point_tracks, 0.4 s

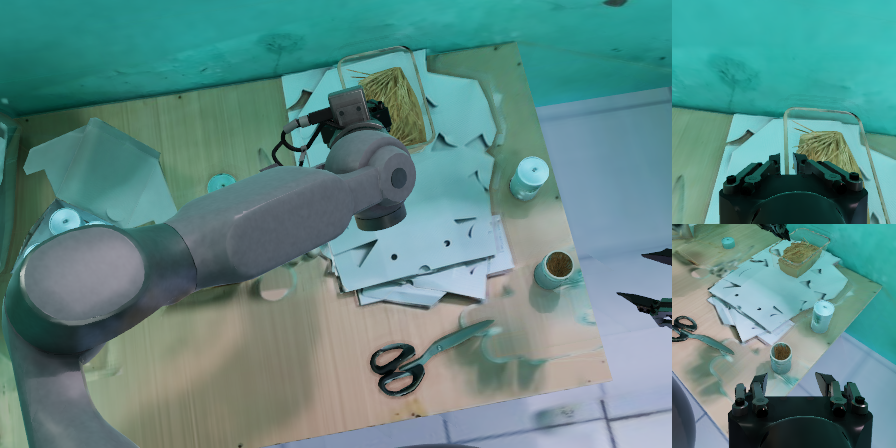R 373 65 1016, -51 -13 85, 60 -76 24, 59. L 19 -169 1166, -6 -39 92, 96 -28 -5, 15. Camera 1128, 0 -31 -95
0: (726.2, 296.3, 0.915)
1: (620.8, 301.3, 1.007)
2: (653.5, 251.4, 1.026)
10: (356.6, 129.0, 1.056)
11: (361.1, 101.8, 1.165)
12: (337.8, 108.8, 1.167)

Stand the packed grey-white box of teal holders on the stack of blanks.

0: (726.2, 296.4, 0.915)
1: (620.7, 301.6, 1.007)
2: (653.7, 251.3, 1.026)
10: (356.7, 132.5, 1.048)
11: (361.6, 104.9, 1.157)
12: (337.4, 112.2, 1.159)
